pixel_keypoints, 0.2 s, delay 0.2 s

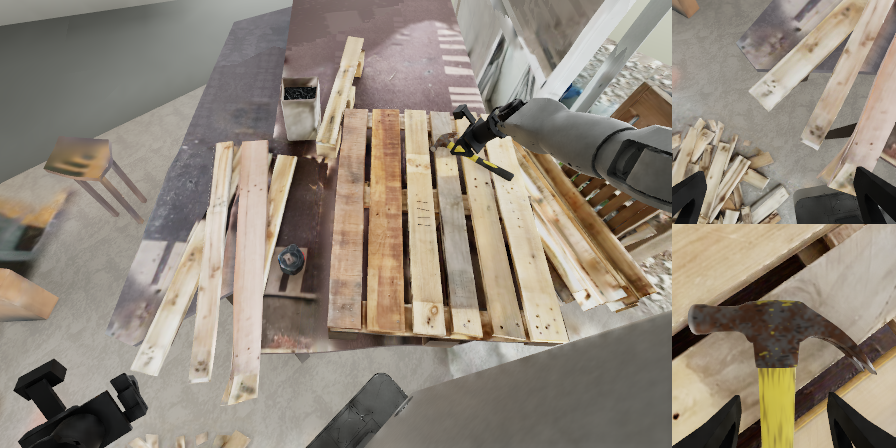R 388 -247 1054, -38 16 91, 64 -67 38, 54. L -365 277 520, -31 0 95, 84 -47 27, 90. Base. Head -42 60. Camera 912, 0 -50 -87

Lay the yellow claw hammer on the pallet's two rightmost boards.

R650362501619388510622382491 L235837500302733499234795501 B500500500
